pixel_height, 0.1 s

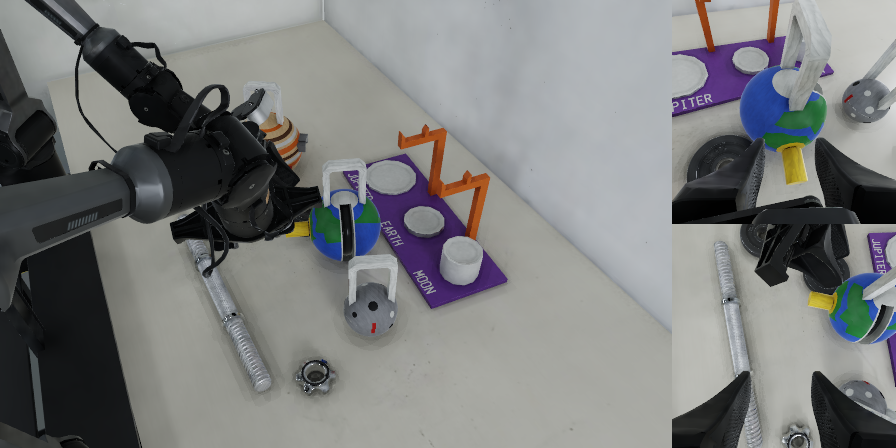R -107 486 475, -5 88 47, 96 -8 26, 46. L -79 545 626, 78 61 -15, -6 -17 -98, 39. Camera 669, -1 71 71, 100 1 0

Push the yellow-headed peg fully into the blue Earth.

R284215191514504507540 L280201099503494492461
